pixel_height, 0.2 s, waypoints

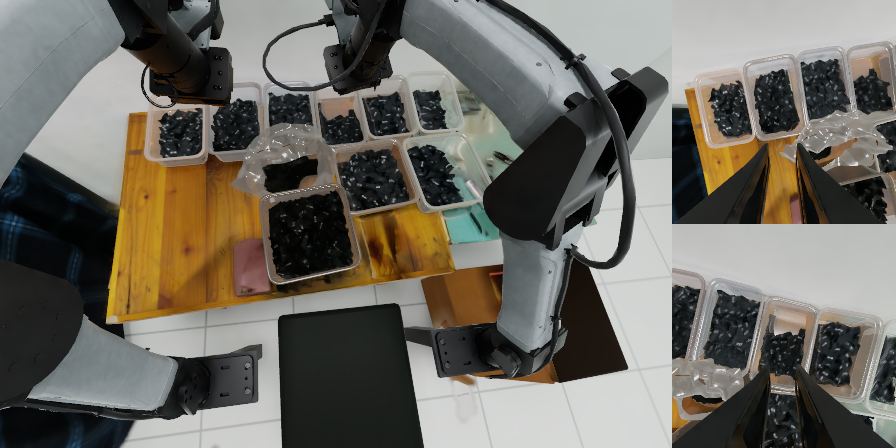R 42 403 420, -15 91 39, 93 0 36, 28. L -178 364 344, 1 91 41, 100 1 -3, 29. Camera 548, 5 94 33, 100 -6 0

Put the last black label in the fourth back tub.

R346088138498500500501
